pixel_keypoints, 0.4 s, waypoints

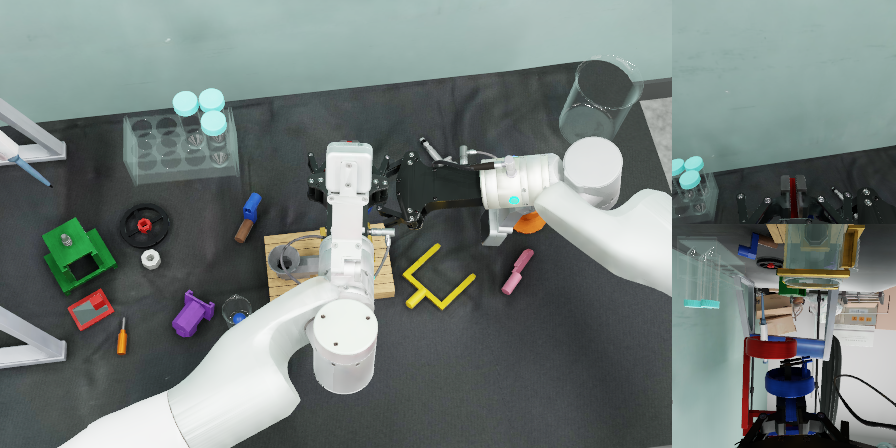R 38 -36 986, -96 7 26, -3 93 -37, 10. L 15 -82 955, 3 -79 62, 100 3 0, 6. Camera 1083, 0 -44 -90

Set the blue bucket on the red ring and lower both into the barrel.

R632440500531440498531463501 L511518500522394500505393500
